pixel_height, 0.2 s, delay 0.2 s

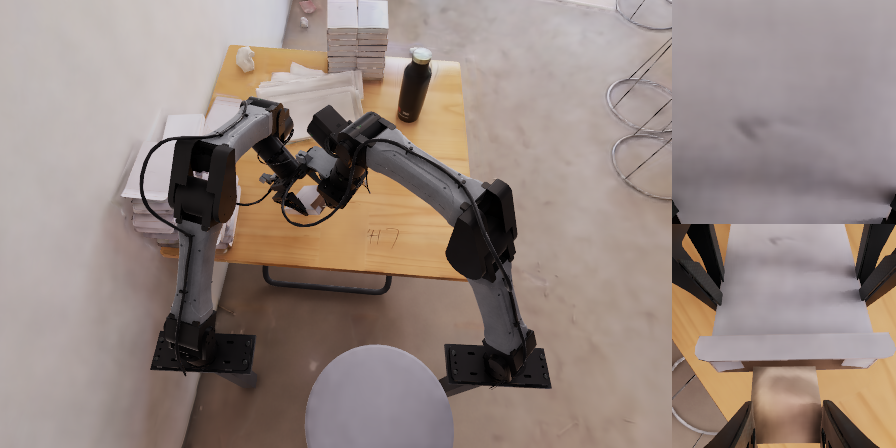R -1 723 462, -21 97 11, 54 3 84, 34. L -51 778 497, 61 69 -40, 54 2 84, 86. Camera 867, 0 88 48, 100 0 0

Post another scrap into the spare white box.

R333198141500500501495 L314198089500500500497
